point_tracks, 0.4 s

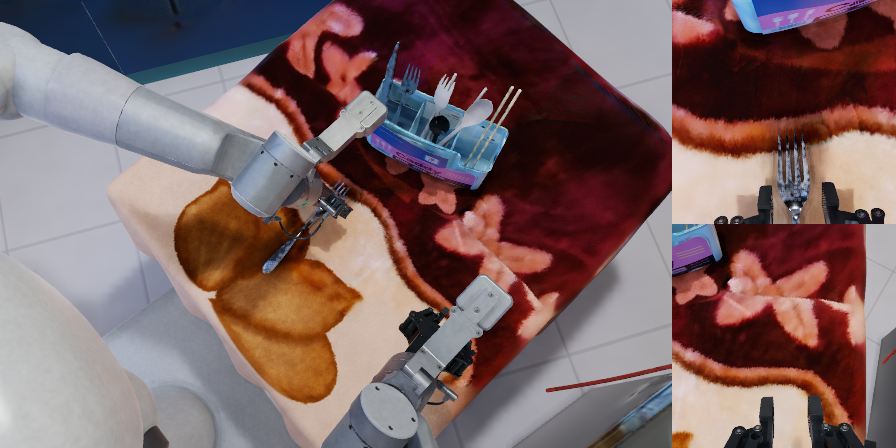R 138 123 851, 43 -27 86, 76 62 -19, 22. L -12 -43 1022, 23 3 97, 74 64 -20, 32. Camera 1020, 0 -29 -96
0: (416.7, 370.0, 0.748)
1: (436.1, 314.2, 0.855)
2: (463.4, 336.5, 0.847)
10: (305.1, 187.6, 0.906)
11: (341.0, 205.7, 1.017)
12: (314.6, 183.0, 1.027)

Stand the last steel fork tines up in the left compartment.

0: (416.7, 370.2, 0.748)
1: (436.1, 314.4, 0.855)
2: (463.5, 336.7, 0.847)
10: (312.0, 186.5, 0.941)
11: (345.9, 204.1, 1.052)
12: (320.1, 182.0, 1.063)
